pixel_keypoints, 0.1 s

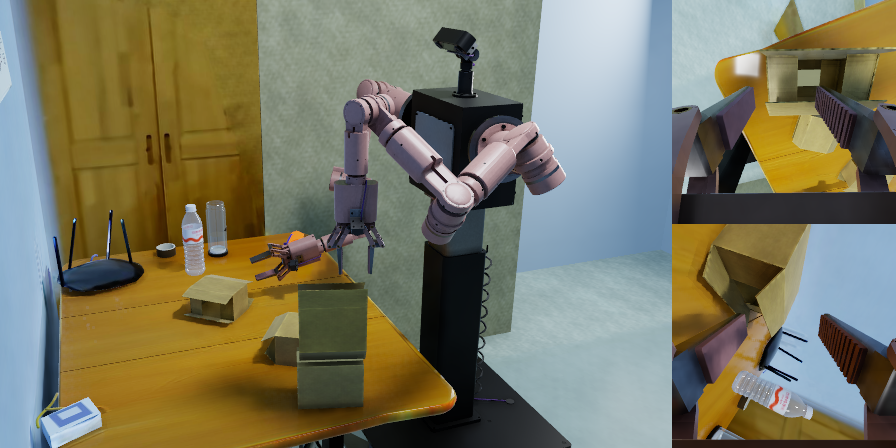R -231 130 2006, -93 32 -17, -14 -75 -65, 63. L 40 94 1473, 0 95 32, -100 2 -5, 54. Camera 911, 0 -94 -34

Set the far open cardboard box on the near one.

R453548498417586499410553496 L520486500501567500537566500
